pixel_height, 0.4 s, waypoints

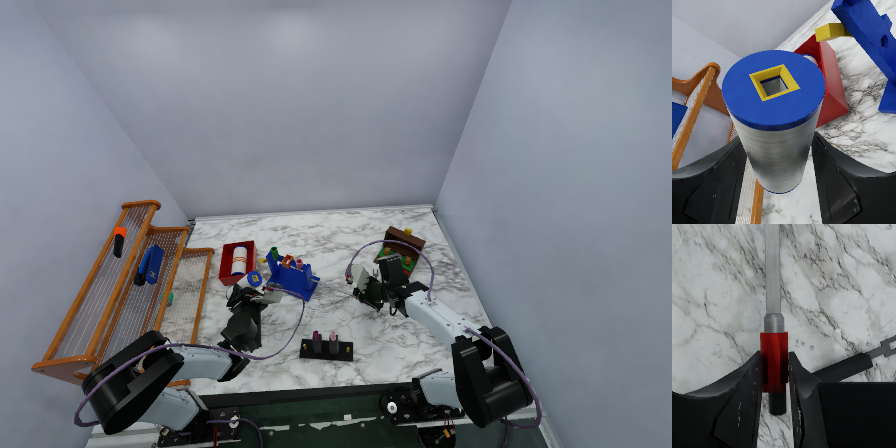R 73 805 409, -61 70 37, 38 -15 91, 20. L -302 741 415, -21 -1 98, 67 73 15, 50. Camera 879, -1 74 68, 100 2 0

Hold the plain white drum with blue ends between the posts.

R363298073502501500480 L256284143488524539458
